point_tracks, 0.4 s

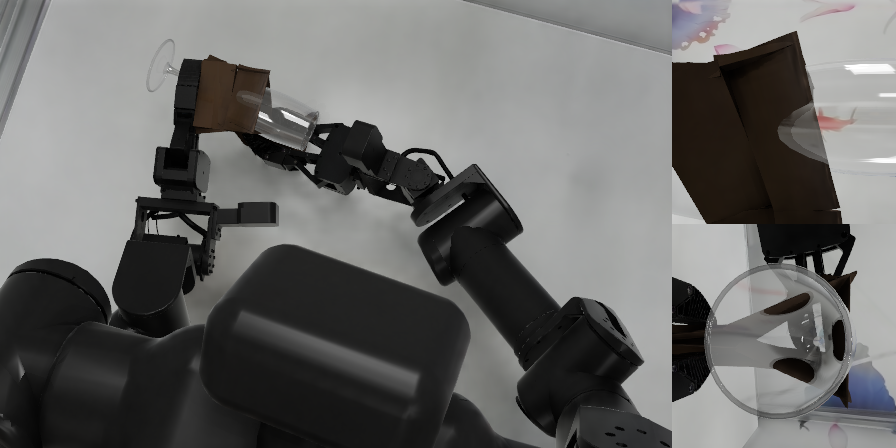R -110 -131 1195, -90 -34 27, 39 -91 16, 24. L -183 -198 1106, 9 -99 10, 4 10 99, 8. Camera 1301, 0 -18 -98
0: (334.5, 157.3, 1.163)
1: (250.4, 144.0, 1.191)
2: (263.0, 116.0, 1.198)
10: (183.9, 162.3, 1.094)
11: (196.4, 73.7, 1.120)
12: (192.0, 67.6, 1.092)

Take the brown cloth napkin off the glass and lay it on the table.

0: (335.0, 156.2, 1.162)
1: (254.3, 135.1, 1.192)
2: (260.1, 122.3, 1.196)
10: (183.9, 162.5, 1.094)
11: (195.9, 73.2, 1.116)
12: (192.6, 68.7, 1.096)
